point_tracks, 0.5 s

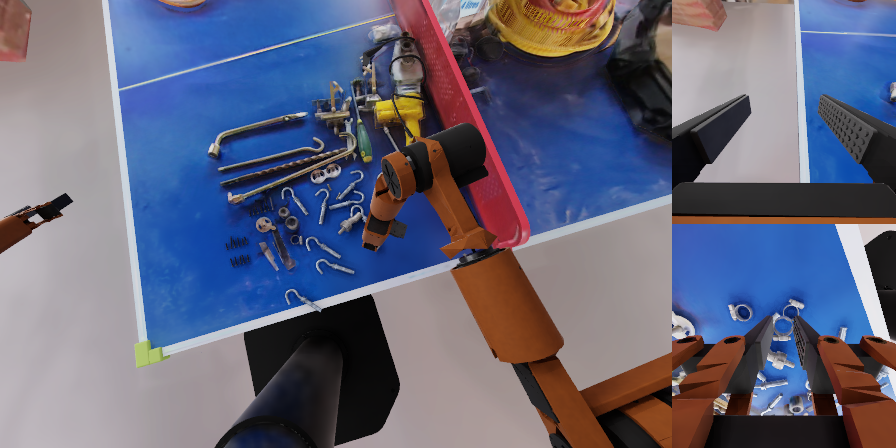R 84 24 609, 5 24 97, -33 92 -21, 23. L -601 -42 562, -16 -50 85, 95 -31 -1, 72. Base. Camera 651, -5 -23 -97
0: (378.6, 221.6, 0.492)
1: (376.0, 225.9, 0.613)
2: (370.2, 243.4, 0.604)
10: (-3.0, 234.4, 0.459)
11: (70.4, 197.1, 0.561)
12: (29.0, 210.9, 0.562)
base: (0.000, 0.000, 0.000)

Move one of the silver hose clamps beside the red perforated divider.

0: (463.4, 174.8, 0.498)
1: (447.4, 189.7, 0.617)
2: (436.4, 201.6, 0.612)
10: (-3.0, 234.4, 0.459)
11: (70.4, 197.1, 0.561)
12: (29.0, 210.8, 0.562)
